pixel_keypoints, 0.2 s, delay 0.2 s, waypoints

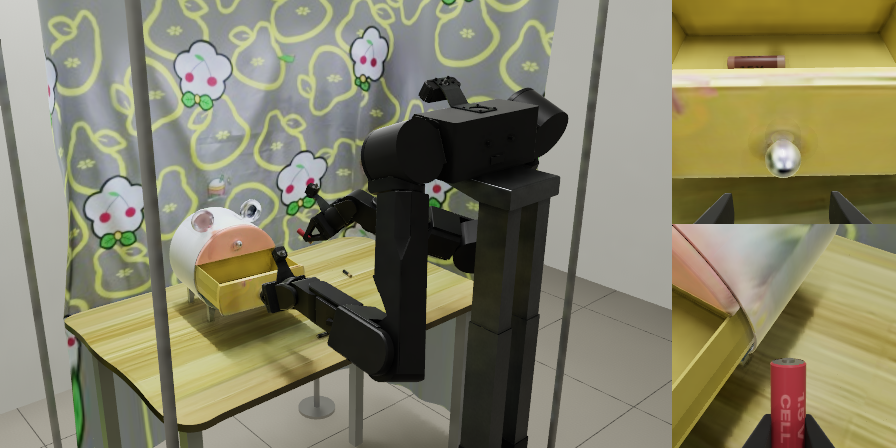R -70 32 1897, -69 48 55, 45 -31 84, 13. L -150 165 1720, -50 11 86, 84 -18 51, 40. Camera 878, 0 -94 -34

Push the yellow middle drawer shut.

R501486487464524481466519476 L460605500449604501424614499
